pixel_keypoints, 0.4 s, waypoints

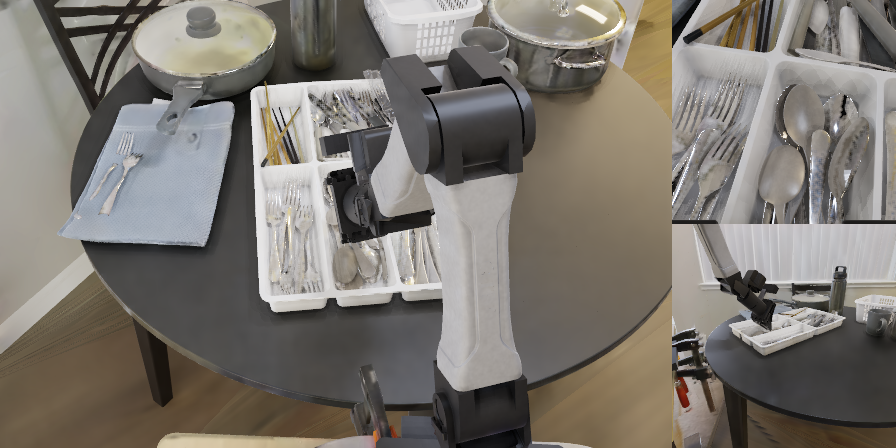R 23 12 1084, -25 -4 97, 95 -21 24, 17. Camera 819, 0 -70 -71

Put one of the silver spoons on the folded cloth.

R541529502505529502530520503
